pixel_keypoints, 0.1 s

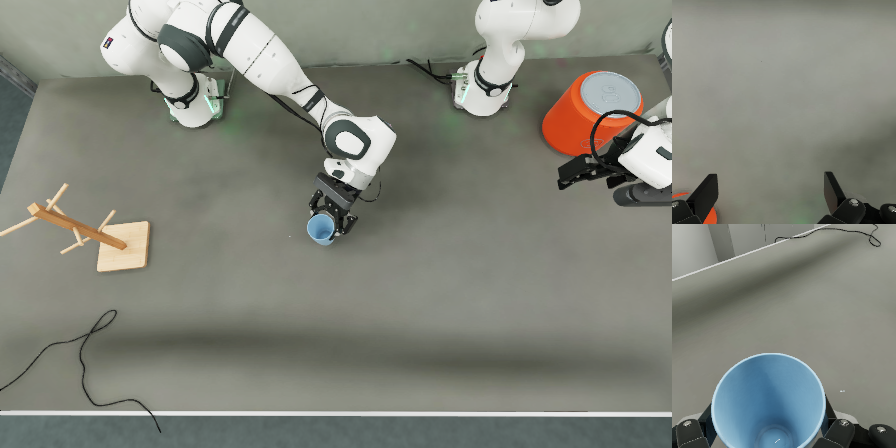R -44 19 994, -50 77 40, -74 -62 27, 78. L 474 -75 645, 3 28 96, -100 2 2, 89. Camera 1047, -5 -33 -94

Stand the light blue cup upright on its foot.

R510468513497526511483509502
